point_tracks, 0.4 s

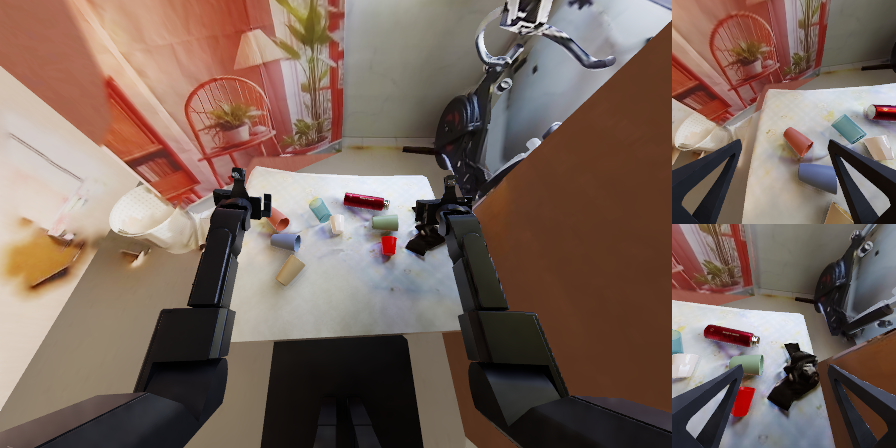R 307 -67 649, 10 -44 89, 99 -5 -13, 99. L -260 -86 636, -11 -47 87, 98 8 16, 100. Base. Camera 808, 0 -50 -87
0: (451.2, 218.5, 0.542)
1: (415.7, 203.6, 0.657)
2: (456.6, 201.0, 0.641)
10: (237.3, 212.5, 0.531)
11: (270.0, 197.5, 0.645)
12: (228.2, 193.5, 0.626)
base: (0.000, 0.000, 0.000)

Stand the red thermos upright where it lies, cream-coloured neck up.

10: (237.3, 212.5, 0.531)
11: (269.9, 197.5, 0.645)
12: (228.3, 193.5, 0.626)
base: (0.020, 0.000, 0.000)
